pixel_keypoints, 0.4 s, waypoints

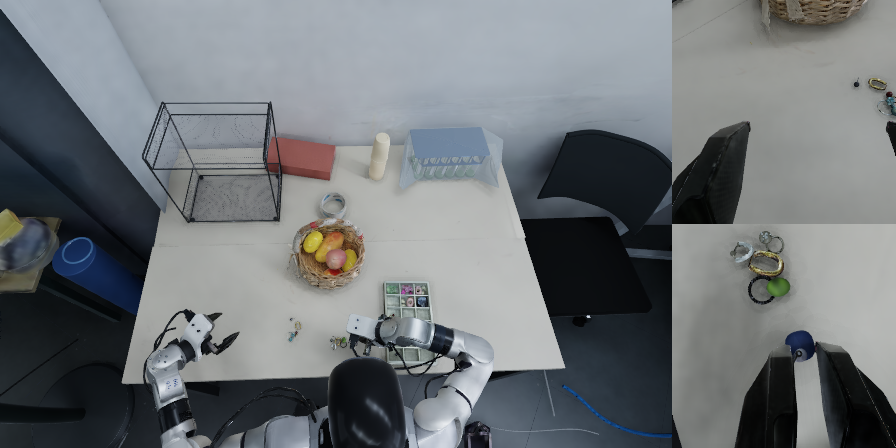R 66 305 980, -47 31 82, 25 -85 47, 10. L -269 249 899, 58 -31 75, 74 59 -32, 63. Camera 1056, 1 -48 -88

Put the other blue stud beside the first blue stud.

R580651494551658501554648496 L350692500404668498381631501
